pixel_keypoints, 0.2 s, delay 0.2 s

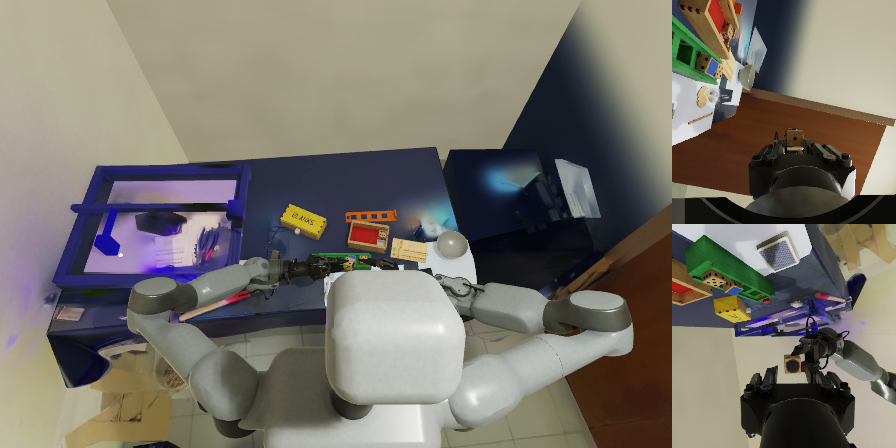R 69 129 1210, -90 -26 36, -43 69 -59, 45. L 30 124 1220, 99 -12 -2, -9 -68 -73, 28. Camera 1347, -1 -50 -86

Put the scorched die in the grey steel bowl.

R553578505519557493515564515 L471566500509557509510562492
